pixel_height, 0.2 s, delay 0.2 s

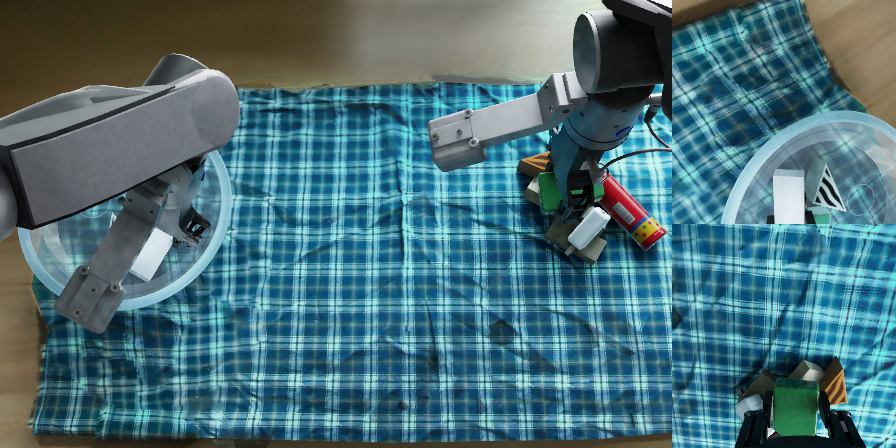R 185 816 329, 0 100 -3, -7 3 100, 42. L -226 832 296, -27 96 1, -87 -25 43, 28. Camera 865, -5 94 34, 100 5 0

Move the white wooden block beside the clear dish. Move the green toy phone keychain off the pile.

R568169092501500500488 L151215077501500500487
